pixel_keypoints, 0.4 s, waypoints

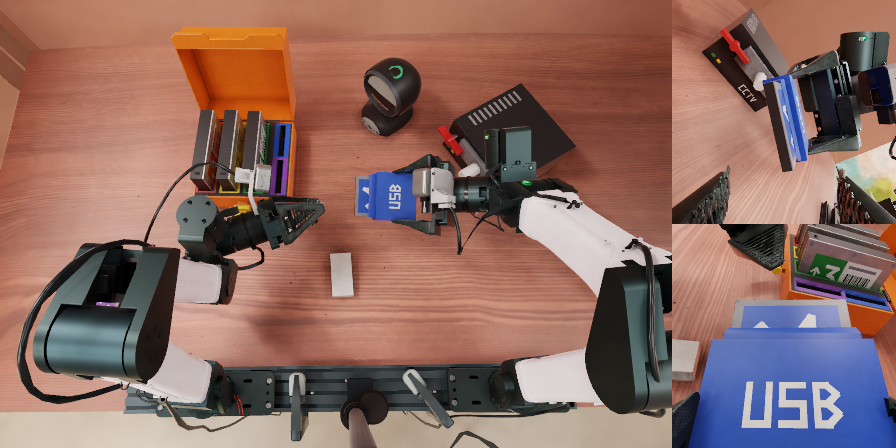R 110 -46 695, -90 -1 44, 3 -100 5, 82. L -37 -28 681, 94 -32 14, 21 22 -95, 53. Camera 787, -2 -31 -95

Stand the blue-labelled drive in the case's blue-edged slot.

R636457500563485502564433499 L421508512490474510487478506
